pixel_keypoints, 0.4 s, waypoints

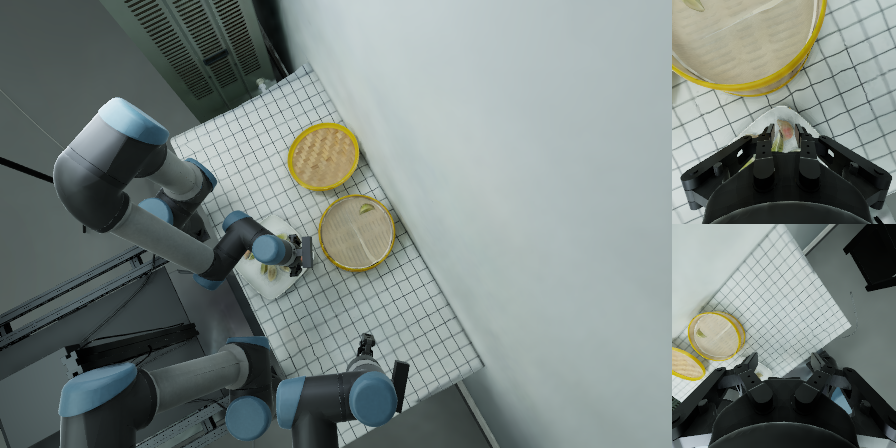R 55 326 872, -2 17 99, -21 96 -17, 85. L -117 110 1242, 21 15 97, 5 98 -17, 33. Camera 1303, -1 -17 -99

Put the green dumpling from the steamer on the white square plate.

R528726500 L471520449483543453479509457
